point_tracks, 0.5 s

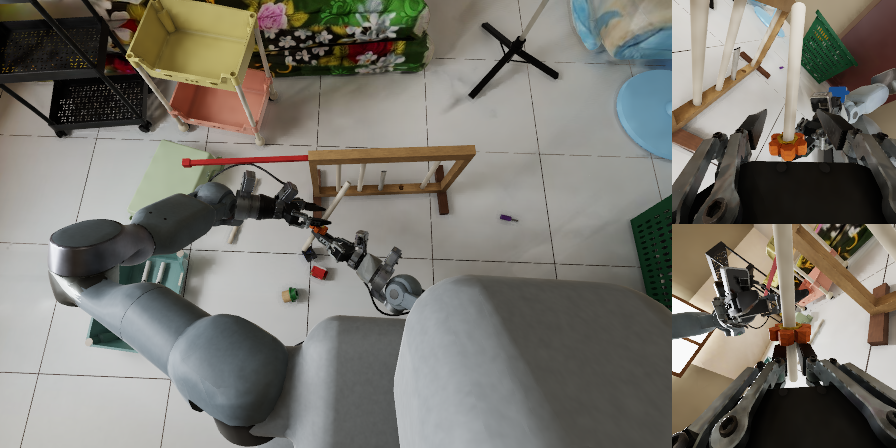R -57 24 1035, -81 -53 23, 39 -20 90, 15. L -29 -22 1005, 92 12 37, 25 54 -80, 68. Camera 1201, 0 -28 -96
0: (350.6, 255.6, 1.008)
1: (313.3, 233.7, 1.019)
2: (318.6, 230.9, 1.051)
10: (283.2, 210.3, 0.961)
11: (329.3, 224.6, 0.969)
12: (322.0, 207.8, 1.040)

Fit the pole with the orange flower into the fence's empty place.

0: (369.7, 249.9, 1.022)
1: (335.5, 226.7, 1.053)
2: (339.1, 224.8, 1.068)
10: (271.6, 206.9, 0.948)
11: (318.4, 221.2, 0.958)
12: (311.4, 204.4, 1.028)
